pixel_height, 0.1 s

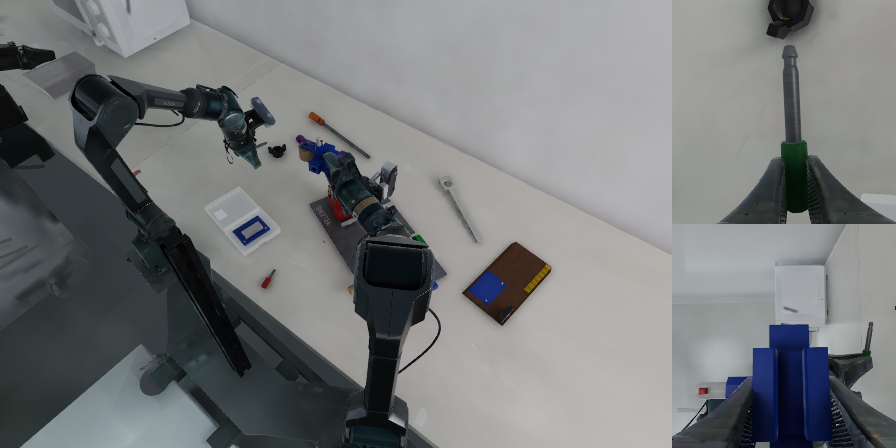R -12 684 646, -51 1 86, 1 100 -1, 34. L -234 809 814, -2 93 38, 57 32 -76, 12. Camera 907, 0 81 58, 100 0 0

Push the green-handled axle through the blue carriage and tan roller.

R331165223500500500466 L247145122509522511488
